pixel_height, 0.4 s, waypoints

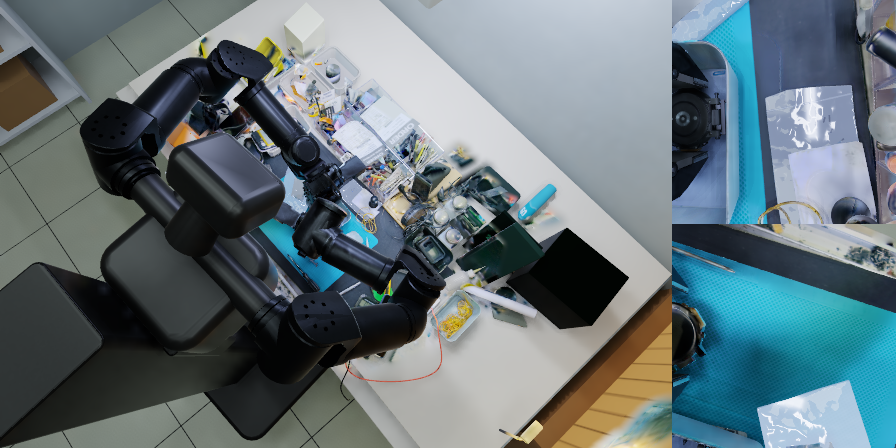R -78 1200 308, -14 99 8, 51 0 86, 60. L -36 1213 421, 0 100 1, 60 0 -80, 50. Camera 1234, 0 96 29, 100 0 0

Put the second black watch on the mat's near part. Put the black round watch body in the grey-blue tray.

R309243018500499500473 L325207018500500500489
